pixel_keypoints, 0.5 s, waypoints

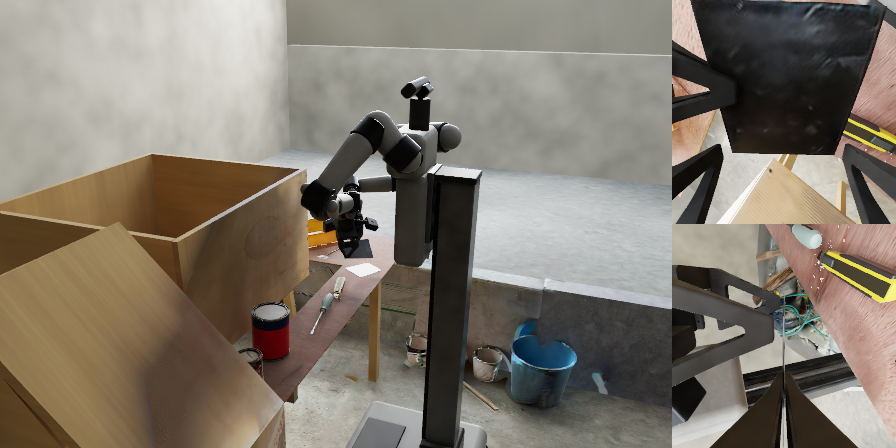R 68 61 2125, 7 64 -77, -2 77 64, 2. L 31 78 2077, -2 76 65, 17 64 -75, 89. Camera 919, 0 -94 -34

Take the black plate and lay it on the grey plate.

R523495524524527530524530527 L510479486512538484505503488
